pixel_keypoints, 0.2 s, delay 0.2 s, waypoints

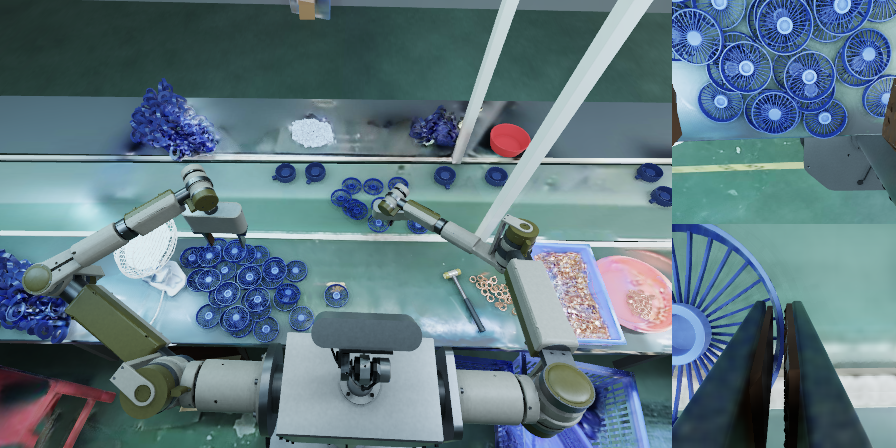R 209 -8 1436, 1 32 95, 100 3 -2, 4. L -314 51 1068, 0 53 84, 100 4 -3, 84. Camera 1261, 0 -54 -84

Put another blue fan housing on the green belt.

R556479513551495512554495512 L381493500410528500375525500
